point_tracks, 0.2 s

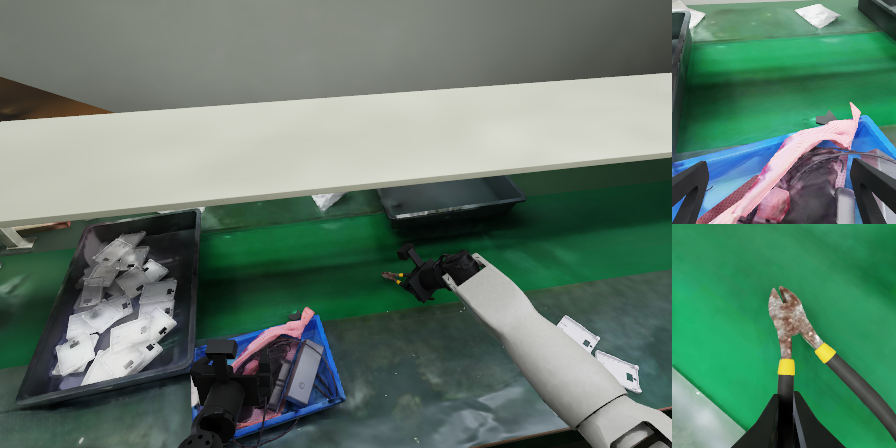R 195 168 907, -41 32 86, 69 -50 52, 9. L -182 250 643, 1 -37 93, 100 0 -1, 89. Base. Camera 808, 0 -71 -70
0: (436.4, 277.6, 0.805)
1: (404.0, 288.7, 0.900)
2: (410.2, 282.3, 0.915)
10: (222.0, 408.1, 0.531)
11: (270.4, 353.2, 0.642)
12: (214.1, 353.0, 0.643)
base: (0.000, 0.000, 0.000)

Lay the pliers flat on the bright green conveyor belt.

0: (435.3, 270.5, 0.824)
1: (404.9, 280.9, 0.923)
2: (409.1, 276.7, 0.933)
